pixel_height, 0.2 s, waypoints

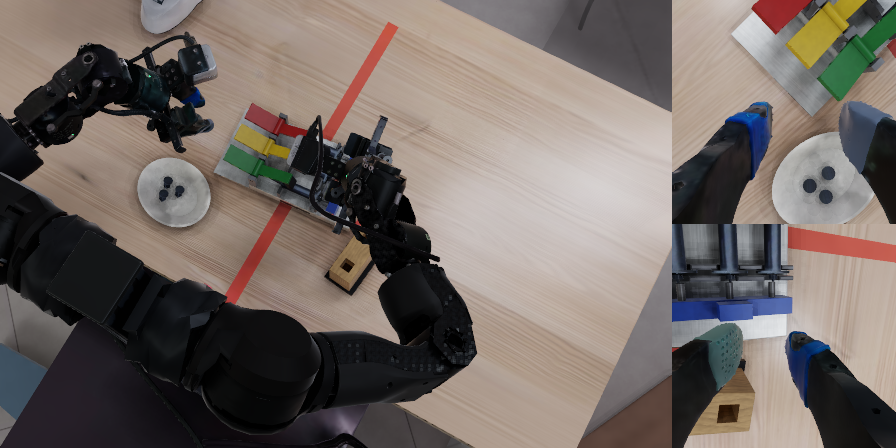R 17 1245 426, -16 87 46, 39 -38 84, 25. L -187 1233 498, 53 84 8, 35 -14 -93, 33. Camera 1370, 0 96 26, 100 0 0

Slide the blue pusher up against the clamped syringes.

R356170130498500496501 L203115137500500500501
